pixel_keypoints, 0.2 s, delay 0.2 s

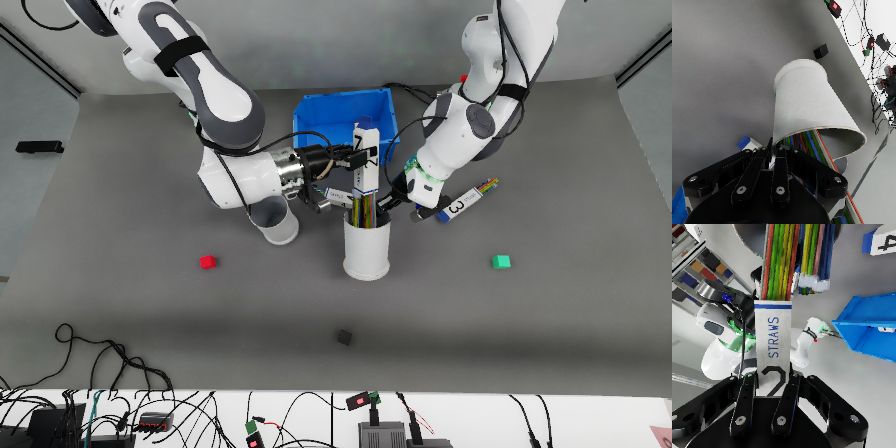R 72 -171 620, 87 -31 37, -47 -39 79, 42. L 124 -34 769, -39 43 81, -76 34 -55, 9. Camera 941, -4 -34 -94

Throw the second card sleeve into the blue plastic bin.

R485334570520338657514340598 L569449498542483502546481495
